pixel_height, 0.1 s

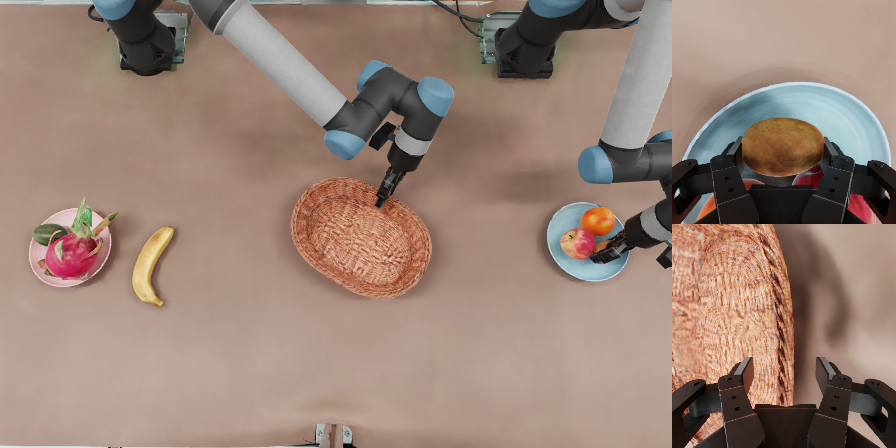R 111 1021 375, -29 84 -47, 44 55 71, 55. L 640 1052 246, -16 98 -12, -77 -20 -61, 60. Camera 1084, -1 96 29, 100 1 0

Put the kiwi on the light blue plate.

R385196063500500500460 L605250032500500500520
